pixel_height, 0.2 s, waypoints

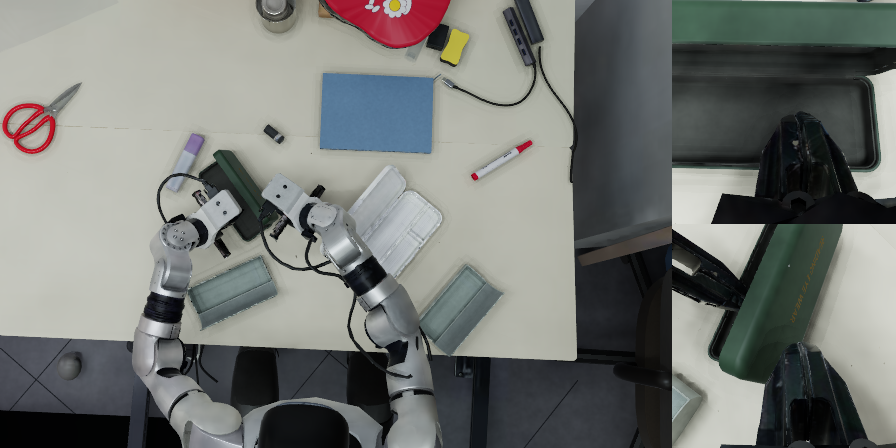R -110 1302 165, -64 71 30, 53 13 84, 0. L -181 1338 153, 56 73 39, 58 -1 -81, 0. Camera 1372, 0 100 10, 100 0 0

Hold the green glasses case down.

R273204069500500500500 L238212025500500500500
